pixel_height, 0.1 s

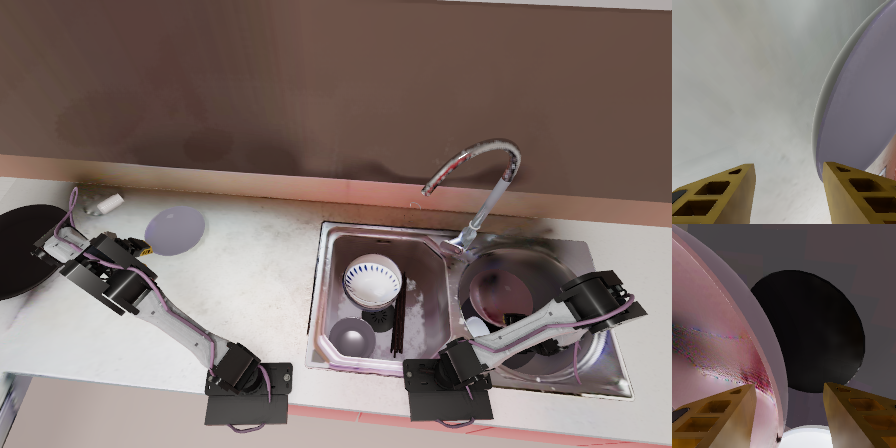R 501 1090 333, -4 88 48, 1 48 -88, 41. L -526 896 468, 40 81 44, 46 -59 67, 40. Camera 1145, 0 84 54, 100 1 0

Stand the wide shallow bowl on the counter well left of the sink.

R507328048499501498499 L136248300509500503499
